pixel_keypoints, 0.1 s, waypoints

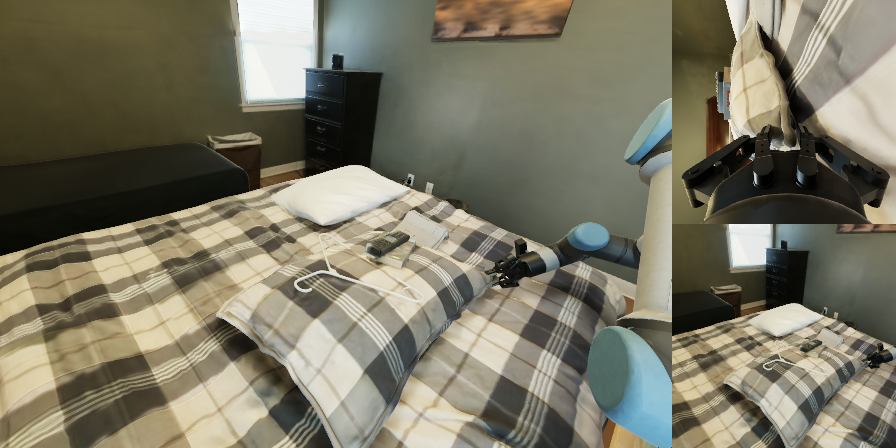R 506 180 913, -91 38 15, 40 78 49, 37. Camera 685, 5 -86 -51

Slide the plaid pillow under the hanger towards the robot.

R693562496655578507656584487
